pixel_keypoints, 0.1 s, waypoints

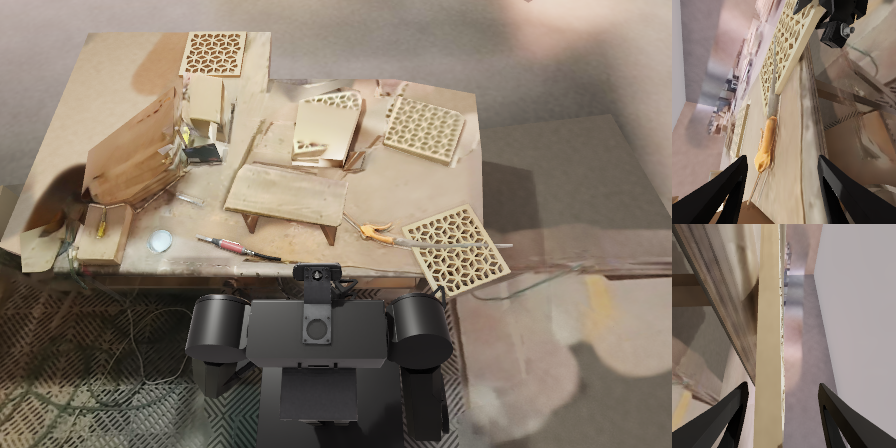R 351 228 1389, 45 -81 39, 1 -43 -90, 54. L 58 208 1322, 82 -32 47, -1 81 58, 54. Camera 1359, -1 -46 -89

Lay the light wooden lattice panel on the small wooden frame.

R610654497608607505613595500 L487619499517608499518583499
